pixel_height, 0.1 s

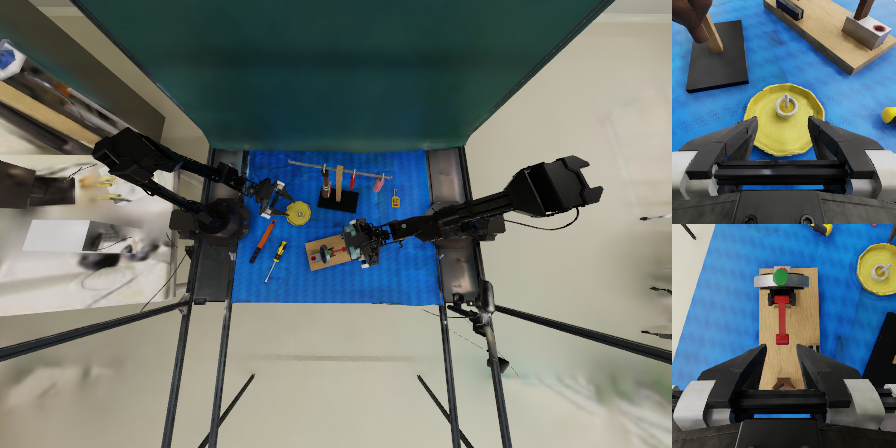R 48 659 49, -56 81 -14, -25 0 97, 31. L -189 751 220, 80 51 -31, -36 1 -93, 49. Camera 802, 0 98 20, 100 0 0

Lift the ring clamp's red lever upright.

R347248131500500499497 L290208051500500500501
